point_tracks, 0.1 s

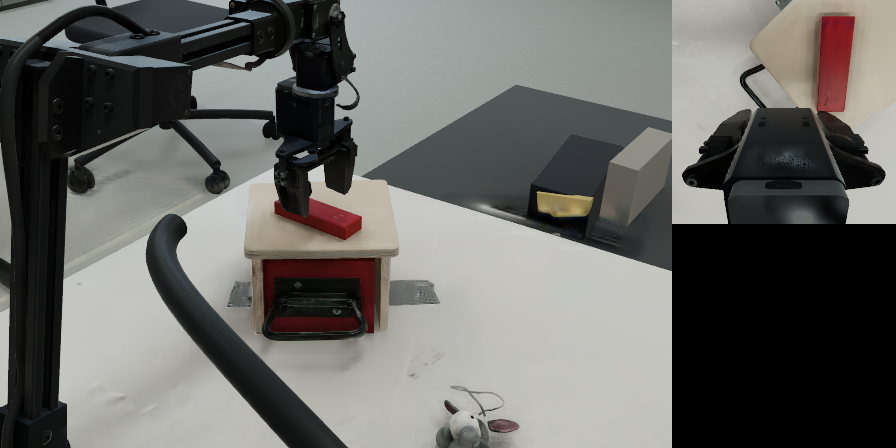R -18 -31 739, -1 87 49, 61 -38 69, 55. Camera 512, 0 -87 -49
0: (316.6, 62.4, 0.680)
1: (290.1, 204.8, 0.713)
2: (341.7, 175.7, 0.765)

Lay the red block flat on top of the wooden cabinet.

0: (315.0, 60.8, 0.676)
1: (289.8, 203.9, 0.711)
2: (341.5, 173.4, 0.762)
